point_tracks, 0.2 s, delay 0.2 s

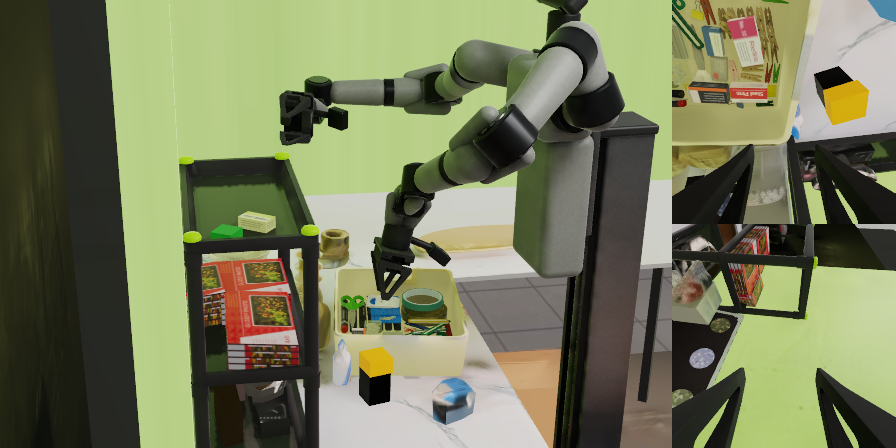R -103 -198 2138, -26 45 -86, 2 -88 -47, 58. L 93 128 1988, -21 95 23, 12 26 -96, 49. Camera 1003, 0 -94 -35
0: (303.1, 109.0, 2.241)
1: (286.7, 146.4, 2.156)
2: (286.6, 111.6, 2.120)
10: (398.2, 231.4, 1.960)
11: (387.1, 296.0, 1.954)
12: (381.3, 284.5, 2.021)

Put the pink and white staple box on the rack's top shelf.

0: (303.1, 109.0, 2.241)
1: (286.7, 146.5, 2.156)
2: (286.6, 111.4, 2.120)
10: (406.0, 245.5, 2.000)
11: (398.8, 309.5, 1.996)
12: (390.4, 297.1, 2.062)
